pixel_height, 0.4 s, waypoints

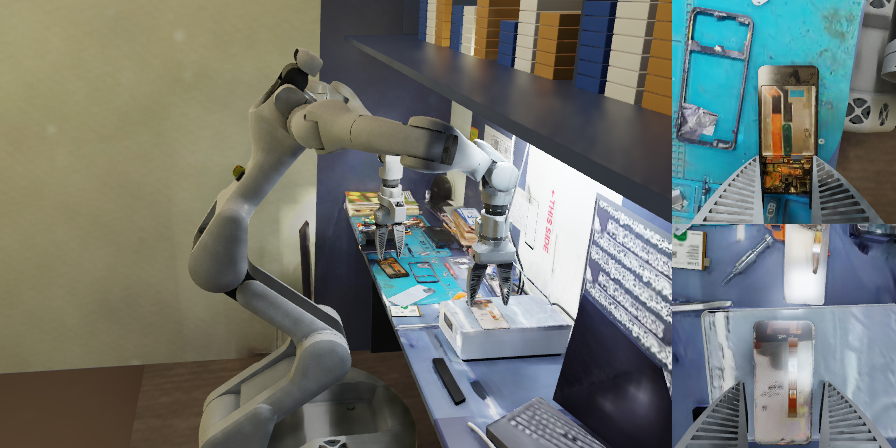R 386 743 1467, 1 100 0, 99 -1 10, 80. L 178 827 1972, 1 100 0, -96 1 -26, 51. Base. Camera 867, 0 34 94, 100 0 0

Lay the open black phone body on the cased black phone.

R488301124500500500501 L389254039501499500499 B500500500
